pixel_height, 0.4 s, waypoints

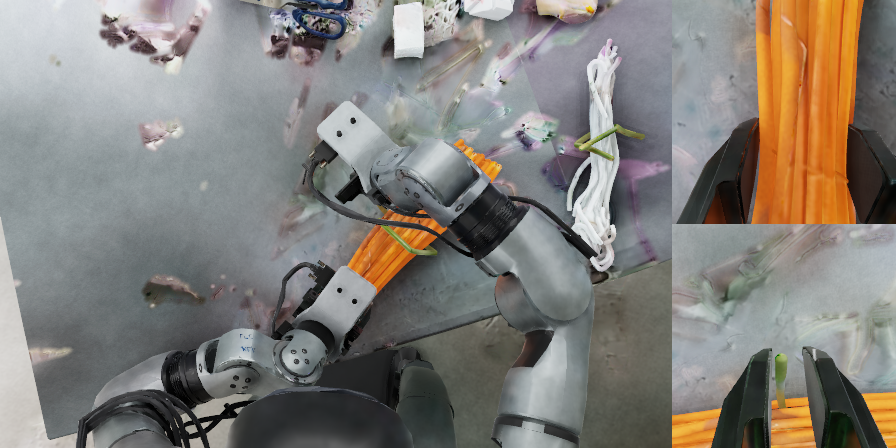R 31 775 189, -24 94 26, 73 0 68, 15. L 16 831 51, 40 74 54, 79 1 -61, 42. Camera 853, 0 99 16, 100 0 0

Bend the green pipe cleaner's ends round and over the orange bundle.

R361176075500499501498 L351292022500500500458
